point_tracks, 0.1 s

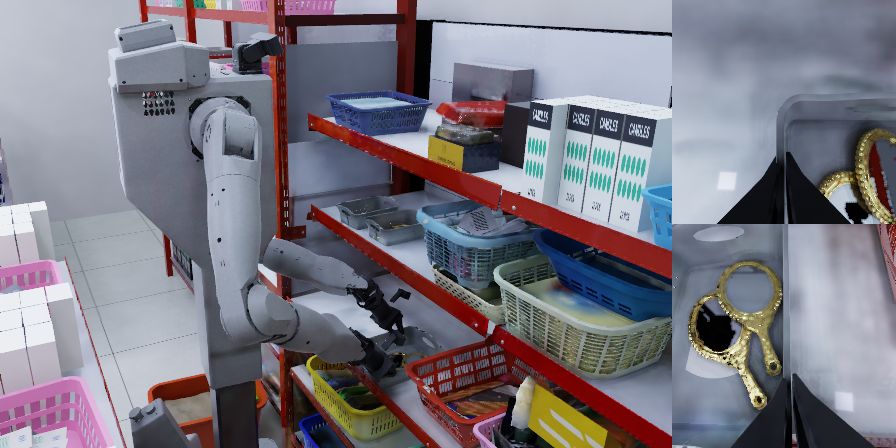R 159 423 1763, 57 51 64, 47 44 -77, 5. L 204 345 1978, 58 71 40, 45 13 -88, 5. Camera 1050, 0 -94 -34
0: (369.2, 357.4, 1.686)
1: (389.6, 370.2, 1.773)
2: (394.3, 375.7, 1.753)
10: (379.2, 307.6, 1.930)
11: (402.0, 333.4, 1.967)
12: (397.8, 331.1, 1.989)

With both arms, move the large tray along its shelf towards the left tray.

0: (369.1, 354.0, 1.684)
1: (390.2, 367.7, 1.768)
2: (394.0, 372.1, 1.752)
10: (379.1, 304.6, 1.928)
11: (401.6, 330.2, 1.967)
12: (398.2, 328.4, 1.985)
